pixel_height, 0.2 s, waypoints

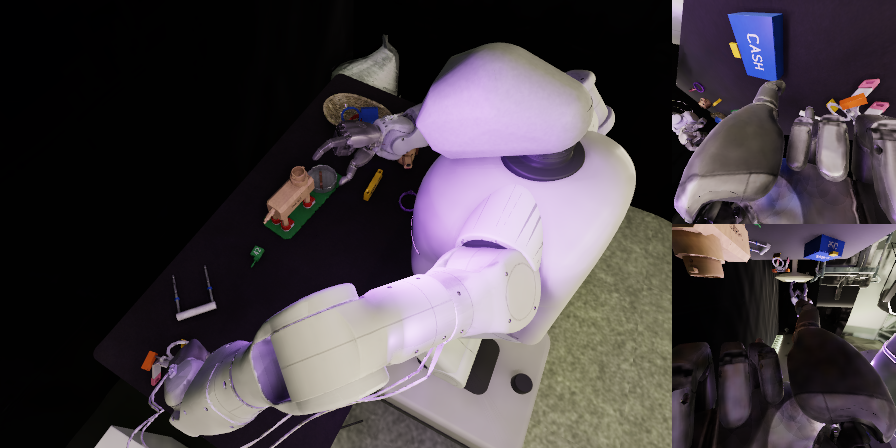R -15 834 653, -69 41 -59, 66 70 -28, 80, tips -61 -49 201, -59 -145 201, -25 -77 96, -5 -81 91, 14 -87 80. L -241 901 191, 24 96 10, -93 20 31, 51, tips -48 65 199, -46 126 199, -22 72 103, -2 75 100, 16 82 87. Camera 1045, 0 86 51, 100 0 0

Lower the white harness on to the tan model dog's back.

R329169211500500500502t500500500i500500500m500500500 L215362138498500502510t499497500i499503500
